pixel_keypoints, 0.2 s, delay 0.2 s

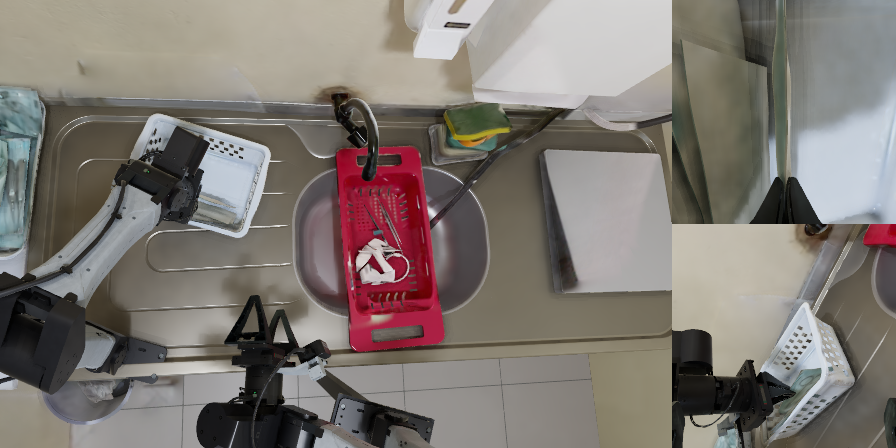R -109 141 758, 1 -92 39, 28 37 88, 98. L -289 -60 909, -12 -4 99, 30 -95 0, 3. Camera 979, 18 -19 -97

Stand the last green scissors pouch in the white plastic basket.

R428748500416617497448641503 L338460511354451509351464509
